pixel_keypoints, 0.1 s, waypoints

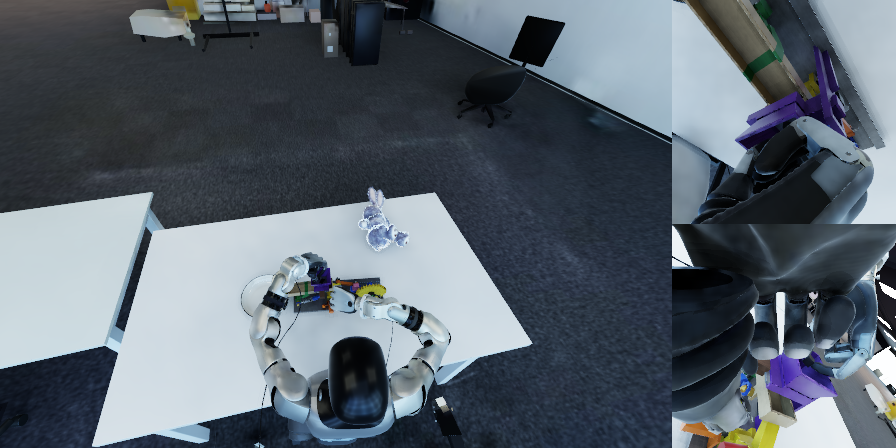R 17 246 926, -1 14 99, 100 5 0, 24, tips 6 -78 134, 6 -115 133, 13 -77 86, 27 -80 86, 39 -82 70. L -58 181 968, 24 80 56, 50 -59 63, 10, tips 10 80 131, 5 104 130, 10 78 86, 25 81 82, 38 84 71. Camera 1011, 2 -66 -75

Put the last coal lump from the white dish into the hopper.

R506619501497611501513612501t500499500i500501500m500500500r500500500 L473540500487572503480584496t500500500m500500500l500500500
